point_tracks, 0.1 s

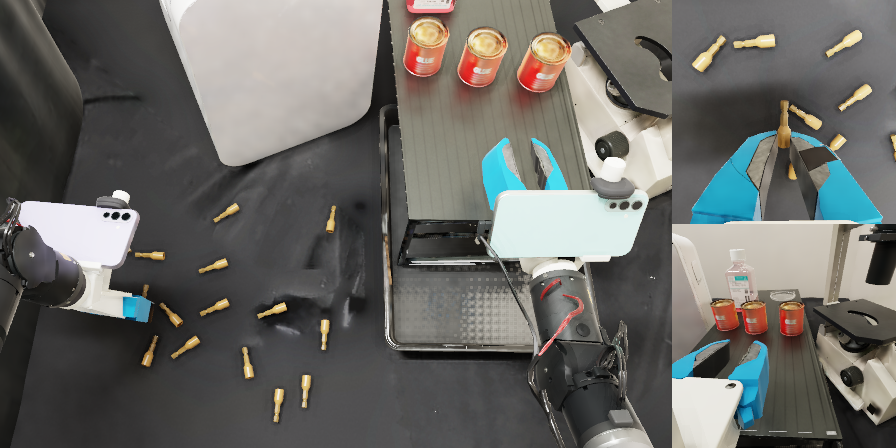R 228 -94 760, 2 -80 60, 99 8 7, 27. L -278 123 848, 12 28 95, 98 13 -16, 11. Camera 886, 2 -40 -92
0: (534.3, 226.0, 0.689)
1: (499.1, 147.6, 0.758)
2: (535.7, 150.9, 0.762)
10: (95.6, 297.5, 0.734)
11: (148.1, 313.5, 0.846)
12: (127.7, 310.2, 0.851)

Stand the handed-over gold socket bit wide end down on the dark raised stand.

0: (526.7, 240.7, 0.675)
1: (486.1, 163.5, 0.749)
2: (522.4, 165.6, 0.754)
10: (107.9, 296.8, 0.709)
11: (162.0, 306.4, 0.822)
12: (149.0, 302.9, 0.826)
